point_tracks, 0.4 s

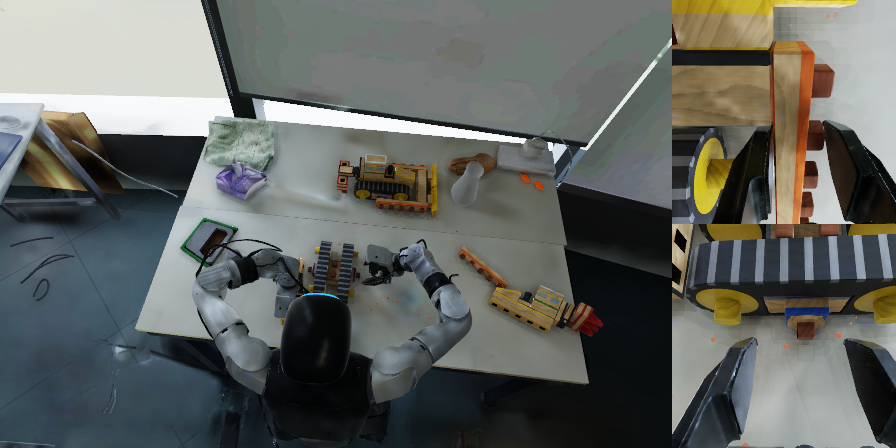R 84 136 1142, -71 30 64, 12 -84 53, 51. L -119 200 1132, -1 53 85, -99 -12 6, 27. Camera 1107, 0 -51 -86
0: (401.1, 262.7, 1.065)
1: (365.0, 284.5, 1.123)
2: (367.2, 261.6, 1.160)
10: (289.1, 278.6, 1.030)
11: (284.4, 295.5, 1.134)
12: (301.1, 297.7, 1.131)

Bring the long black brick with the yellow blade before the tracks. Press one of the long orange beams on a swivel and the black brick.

0: (393.0, 262.6, 1.078)
1: (358.4, 284.1, 1.139)
2: (360.5, 260.9, 1.175)
10: (288.7, 276.8, 1.030)
11: (289.1, 294.4, 1.133)
12: (296.3, 295.3, 1.132)
